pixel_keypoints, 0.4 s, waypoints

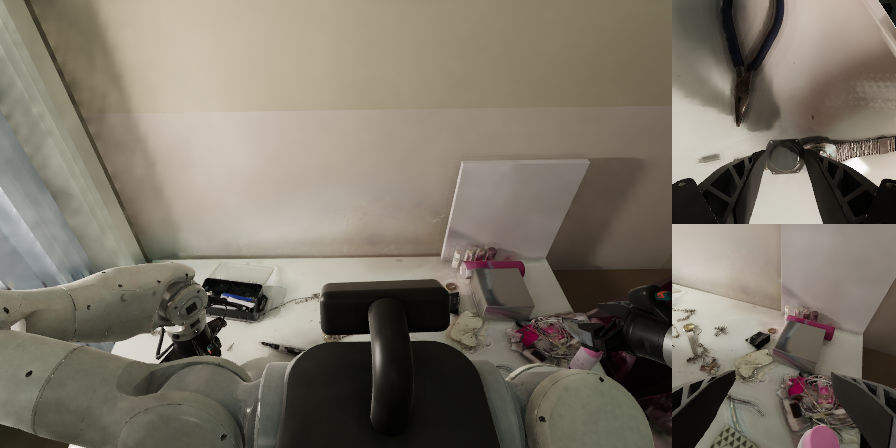R 454 169 748, -30 -7 95, 92 -27 27, 80. L -290 309 906, -1 76 65, -65 49 -58, 31. Camera 876, -1 -75 -67

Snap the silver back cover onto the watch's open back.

L349665496354723499371702494
